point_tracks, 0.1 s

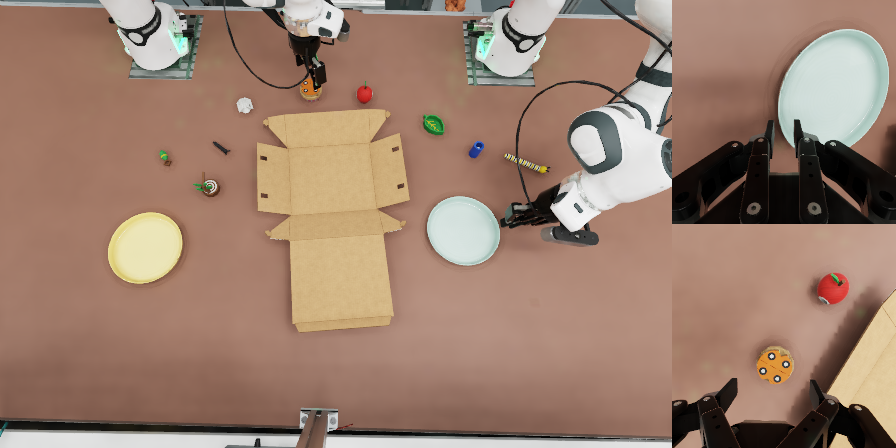R -74 -402 1018, 0 32 95, 51 81 -27, 89. L 424 -3 914, -34 29 89, -94 -14 -32, 23. Camera 927, 0 -32 -95
0: (305.4, 42.3, 0.905)
1: (299.1, 62.8, 1.033)
2: (318.7, 91.0, 1.004)
10: (551.3, 206.3, 0.806)
11: (502.2, 221.4, 0.907)
12: (516.2, 223.9, 0.920)

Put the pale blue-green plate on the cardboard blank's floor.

0: (305.4, 42.3, 0.905)
1: (299.0, 62.8, 1.033)
2: (318.7, 90.9, 1.004)
10: (541.2, 215.4, 0.834)
11: (494.3, 228.8, 0.934)
12: (508.2, 231.0, 0.948)
